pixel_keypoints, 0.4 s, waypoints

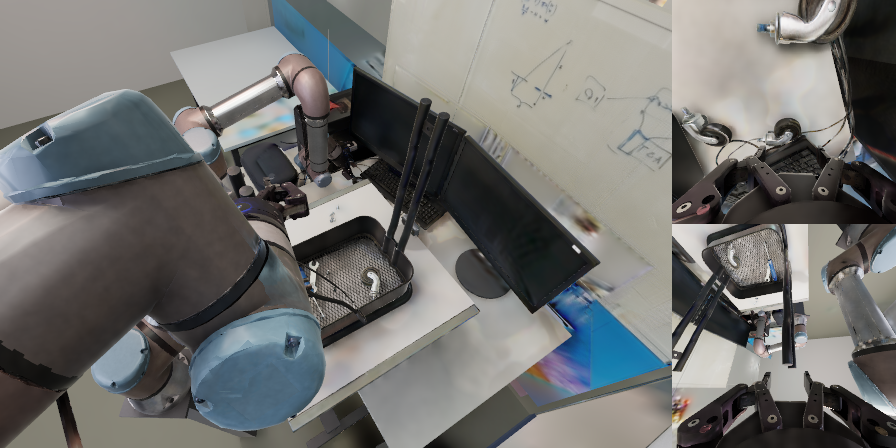R -123 -44 463, -26 -43 87, -96 23 -17, 55. L 97 -255 1700, 58 43 69, 2 -86 52, 80. Camera 941, 0 -58 -81

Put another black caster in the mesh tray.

R414510500435444499384461501 L509415536522426532520448528
